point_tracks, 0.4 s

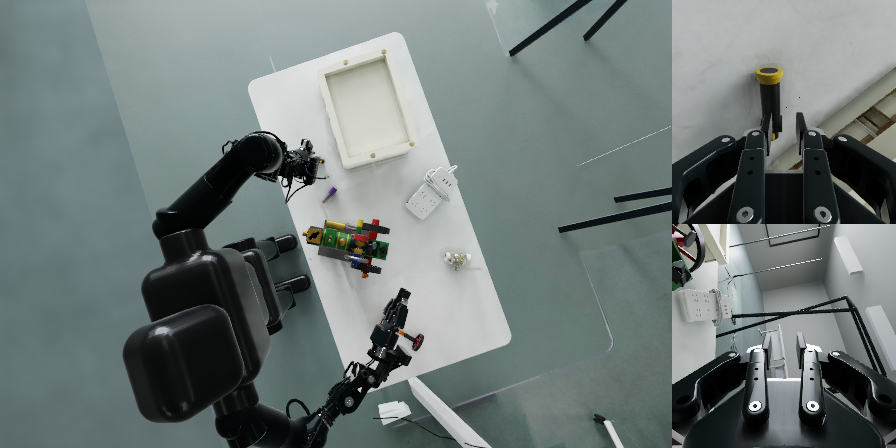R 200 203 1140, 42 -91 0, 15 7 -99, 30. L -89 -236 1368, 30 -28 91, 23 -91 -35, 26. Camera 1414, 0 -4 -100
0: (387.3, 331.1, 1.140)
1: (401.8, 291.6, 1.165)
2: (407.4, 295.8, 1.115)
10: (297.4, 160.9, 1.258)
11: (312.0, 150.1, 1.360)
12: (309.3, 162.7, 1.376)

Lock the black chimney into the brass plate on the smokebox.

0: (397.2, 339.1, 1.130)
1: (409.5, 298.3, 1.155)
2: (419.9, 304.4, 1.110)
10: (297.5, 161.4, 1.265)
11: (312.0, 150.6, 1.367)
12: (309.3, 163.2, 1.383)
